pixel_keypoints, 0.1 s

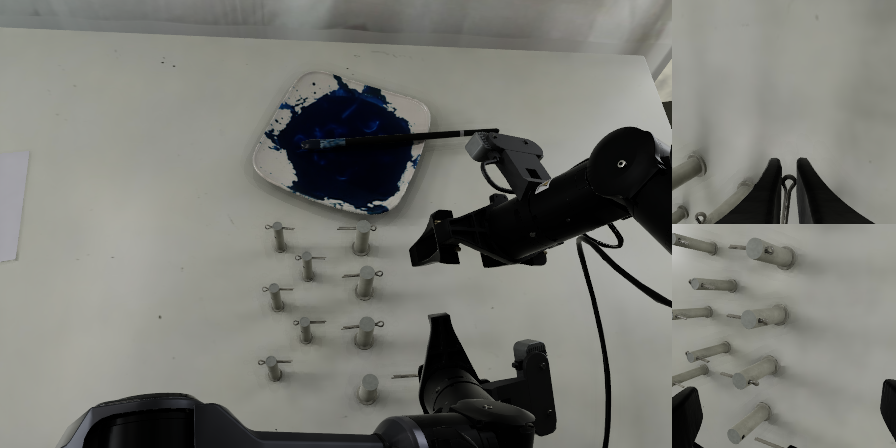R 136 34 627, -50 35 79, 86 5 51, 99. L 119 177 648, -1 2 100, 13 99 -2, 7. Camera 716, 2 -49 -87

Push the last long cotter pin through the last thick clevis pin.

R703488500577543498658547502 L623775497603739498598711498
